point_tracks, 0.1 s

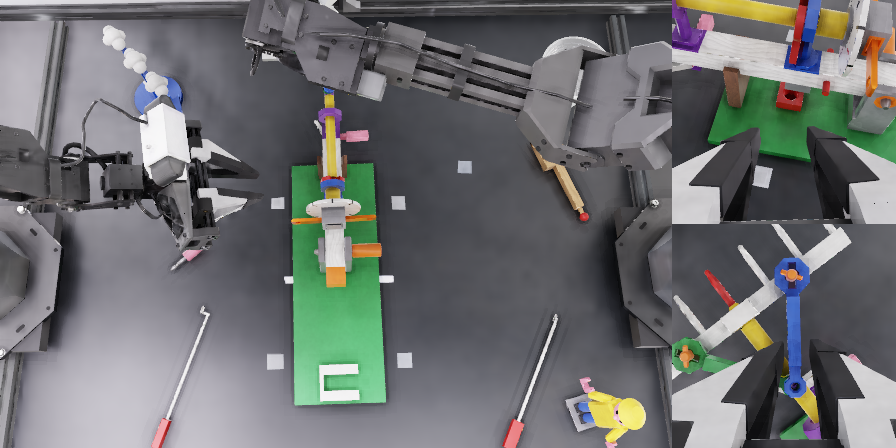R 1 -200 725, 31 -11 94, 82 53 -20, 14. L -106 -44 734, 86 -2 50, 22 91 -34, 26. Camera 800, -1 -29 -96
0: (301.2, 42.0, 0.612)
1: (325.6, 52.4, 0.728)
2: (348.8, 66.0, 0.721)
10: (149.8, 186.4, 0.674)
11: (252.9, 204.8, 0.726)
12: (246.6, 171.1, 0.742)

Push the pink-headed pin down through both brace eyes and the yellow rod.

0: (301.2, 42.0, 0.611)
1: (325.2, 52.2, 0.728)
2: (349.2, 66.2, 0.721)
10: (161.8, 186.0, 0.680)
11: (256.6, 207.3, 0.749)
12: (247.5, 174.7, 0.766)
